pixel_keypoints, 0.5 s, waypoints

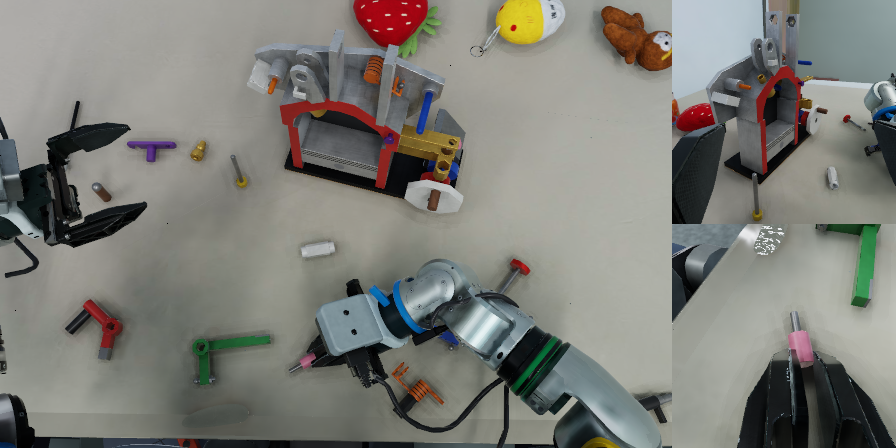R -20 148 640, -75 49 44, -38 -87 33, 12. L -199 -52 537, 94 -34 1, 33 88 -35, 82. Camera 663, 0 -36 -93

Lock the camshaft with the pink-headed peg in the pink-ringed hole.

R587607447501688461494663455 L173483500303488500282352500
